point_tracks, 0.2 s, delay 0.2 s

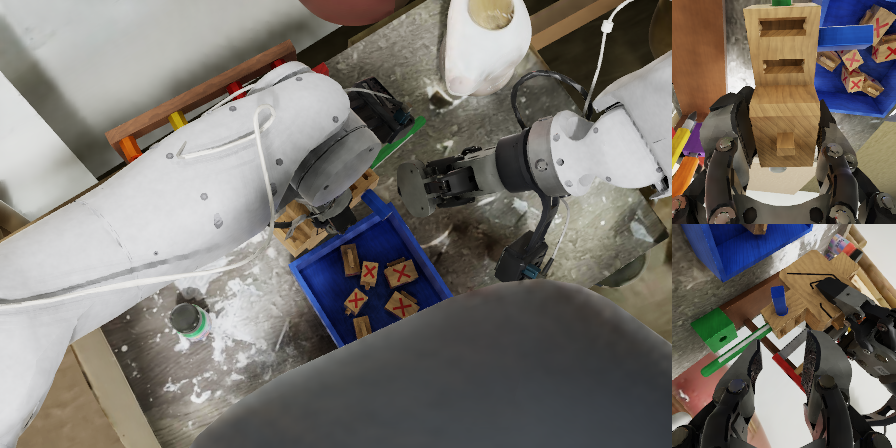R 84 -40 897, -78 16 61, -55 30 -78, 34. L -19 -19 916, 1 21 98, 67 72 -17, 45. Camera 1022, 0 -21 -98
0: (515.9, 164.1, 0.824)
1: (426.0, 179.9, 0.918)
2: (401.9, 193.1, 0.876)
10: (314.8, 176.9, 0.798)
11: (338.8, 227.9, 0.910)
12: (299.5, 185.4, 0.921)

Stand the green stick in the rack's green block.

0: (538.3, 175.2, 0.831)
1: (433.9, 173.3, 0.910)
2: (415.5, 177.3, 0.862)
10: (303.4, 182.9, 0.791)
11: (335.6, 219.0, 0.903)
12: (322.2, 207.6, 0.909)
